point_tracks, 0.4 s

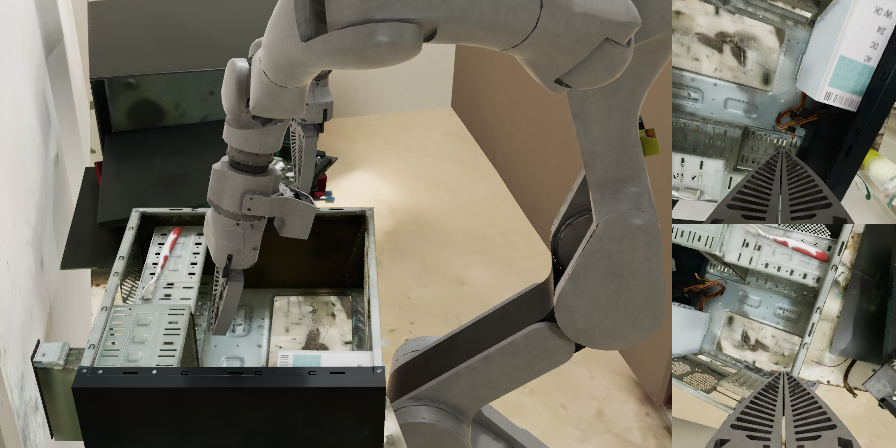R -52 -61 1428, -2 92 40, -33 -38 86, 0. L -157 138 1220, -21 89 41, 29 46 -84, 0. Base. Camera 978, 0 -83 -56
0: (303.5, 112.0, 1.379)
1: (304.9, 187.7, 1.419)
2: (301.1, 183.3, 1.436)
10: (234.0, 248.1, 1.170)
11: (220.8, 330.3, 1.211)
12: (218.1, 322.1, 1.228)
base: (0.000, 0.000, 0.000)

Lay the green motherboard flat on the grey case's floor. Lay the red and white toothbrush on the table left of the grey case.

0: (306.0, 104.1, 1.408)
1: (303.6, 177.5, 1.452)
2: (300.7, 172.6, 1.469)
10: (224.7, 231.2, 1.175)
11: (220.9, 312.4, 1.223)
12: (216.3, 304.4, 1.238)
